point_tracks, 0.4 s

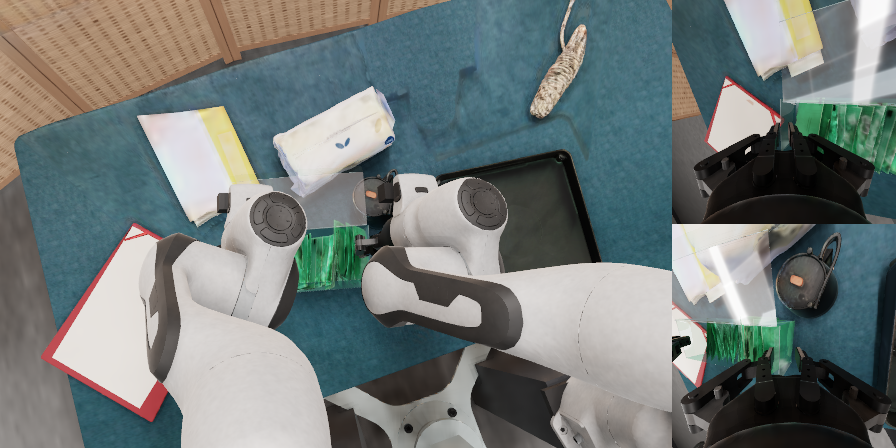R 69 47 945, -33 22 92, 94 0 34, 35. L -177 62 927, -33 21 92, 94 1 34, 14. Camera 1022, 0 -20 -98
0: (405.3, 237.4, 0.835)
1: (360.5, 250.9, 0.935)
2: (388.7, 250.4, 0.954)
10: (246.8, 248.3, 0.817)
11: (244.3, 259.6, 0.933)
12: (224.4, 260.0, 0.921)

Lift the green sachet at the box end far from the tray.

0: (399.0, 238.0, 0.850)
1: (352.2, 250.7, 0.949)
2: (386.1, 250.0, 0.972)
10: (246.7, 247.2, 0.824)
11: (243.9, 258.7, 0.940)
12: (224.2, 258.9, 0.928)
